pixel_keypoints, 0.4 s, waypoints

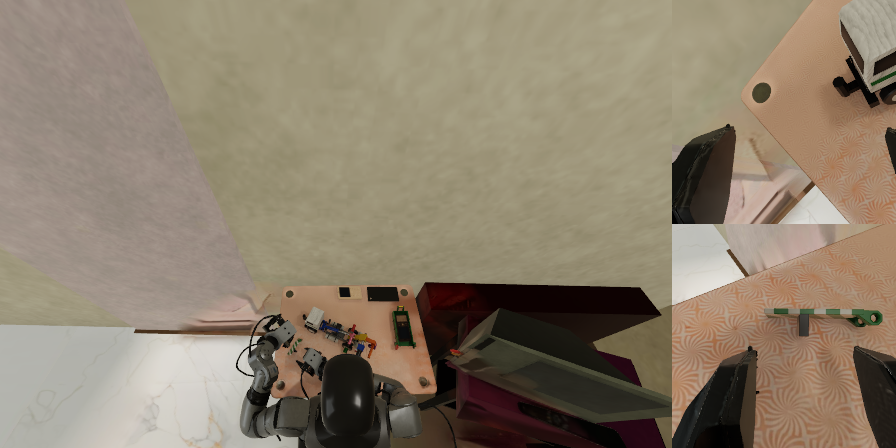R -129 506 1012, -78 -9 62, 51 -67 54, 46. L -182 364 955, 27 -21 94, 64 77 -1, 70. Camera 1145, 2 -64 -77

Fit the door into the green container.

R491718502464707507472688501 L433681500459666500441633500
